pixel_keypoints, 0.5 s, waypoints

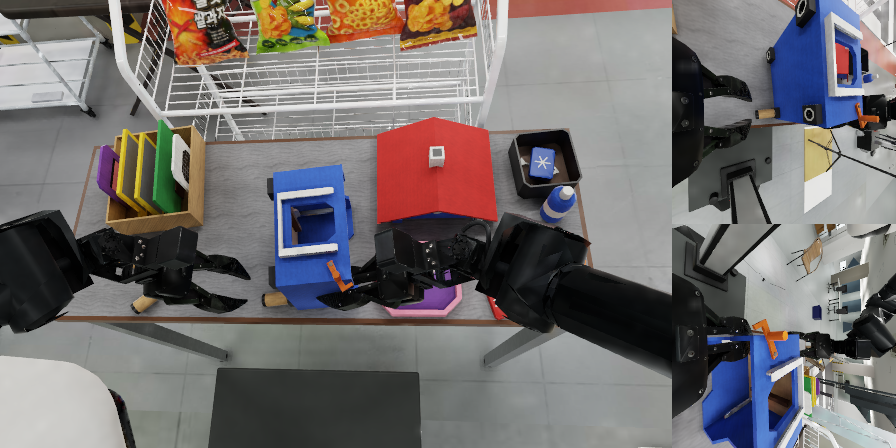R -20 114 776, -82 27 51, -7 -92 38, 6. L -160 113 824, 67 29 69, -3 93 -37, 39. Camera 839, -12 -37 -92

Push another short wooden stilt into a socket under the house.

R552581500488614501487596499 L281487536326557545343511541
